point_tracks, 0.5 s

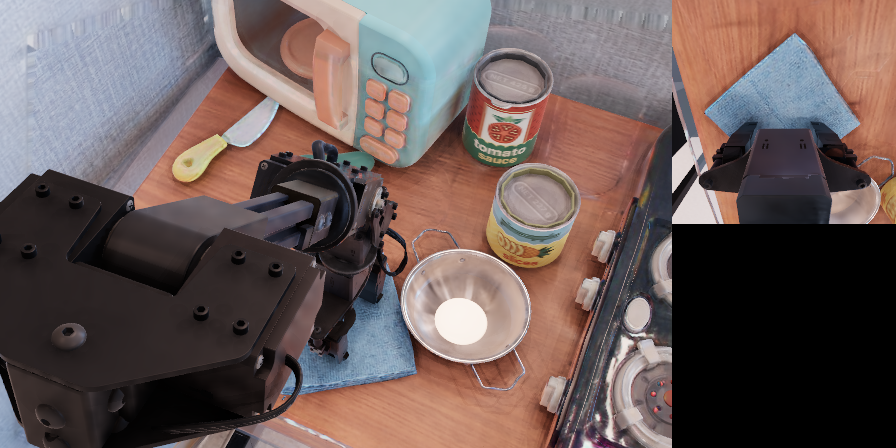R 9 70 635, 0 55 83, 47 -74 48, 51. Camera 585, 0 -56 -83
0: (349.1, 230.4, 0.535)
1: (325.3, 354.7, 0.618)
2: (369.2, 280.3, 0.653)

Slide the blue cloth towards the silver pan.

0: (359.9, 235.3, 0.535)
1: (336.2, 360.8, 0.617)
2: (376.8, 284.1, 0.652)
